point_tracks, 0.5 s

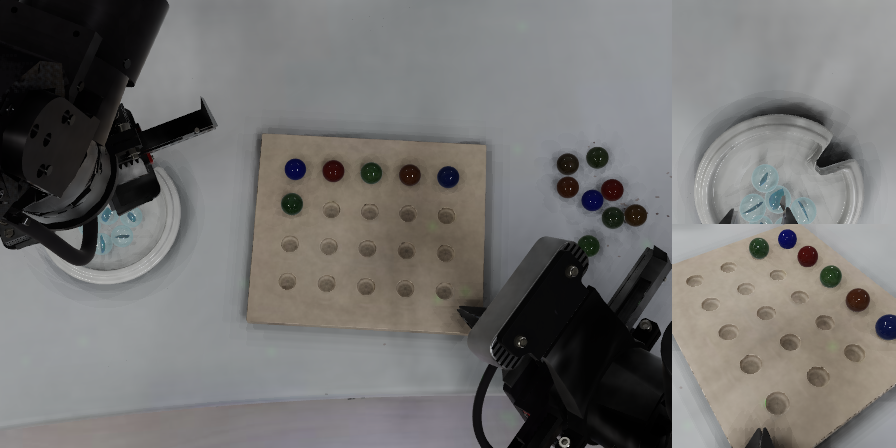R 85 58 688, -69 -36 63, 60 -77 22, 0. L -152 -18 682, -8 9 99, 93 -36 11, 20. Camera 691, -1 -30 -95
0: (648.2, 411.4, 0.613)
1: (467.4, 332.9, 0.686)
2: (486.3, 307.0, 0.690)
10: (49.3, 166.1, 0.563)
11: (115.5, 182.1, 0.684)
12: (51.5, 206.2, 0.680)

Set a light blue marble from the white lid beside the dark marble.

0: (647.4, 414.3, 0.614)
1: (468.4, 337.1, 0.688)
2: (487.4, 311.4, 0.693)
10: (57.4, 167.1, 0.584)
11: (120.6, 181.9, 0.706)
12: (57.7, 205.7, 0.701)
